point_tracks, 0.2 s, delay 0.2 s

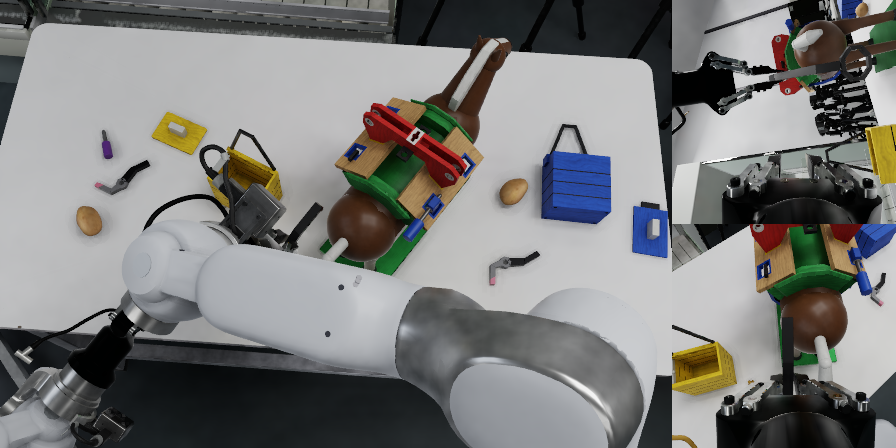R -62 24 900, 28 -6 96, 74 65 -18, 12. L -215 54 909, 63 -78 8, -2 8 100, 27. Camera 1081, 0 -35 -94
0: (255.4, 250.7, 0.786)
1: (282.2, 234.2, 0.903)
2: (299.2, 249.7, 0.898)
10: (122.3, 332.3, 0.900)
11: (182.9, 263.7, 0.933)
12: (175.6, 263.0, 0.886)

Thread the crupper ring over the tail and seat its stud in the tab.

0: (275.2, 275.9, 0.768)
1: (307.0, 255.7, 0.883)
2: (318.6, 264.8, 0.879)
10: (122.5, 332.2, 0.900)
11: (183.2, 263.6, 0.933)
12: (175.7, 262.9, 0.885)
